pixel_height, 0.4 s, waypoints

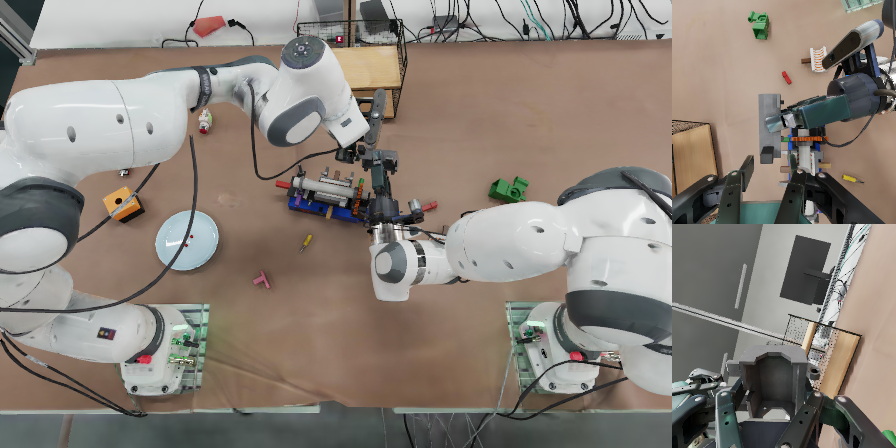R 94 835 466, -4 -8 100, 28 96 9, 67. L 34 783 468, 28 96 8, -21 15 -97, 43. Camera 1055, -2 94 33, 100 2 0

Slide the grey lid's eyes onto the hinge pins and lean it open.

R379160219500500500460 L359149260501501501499
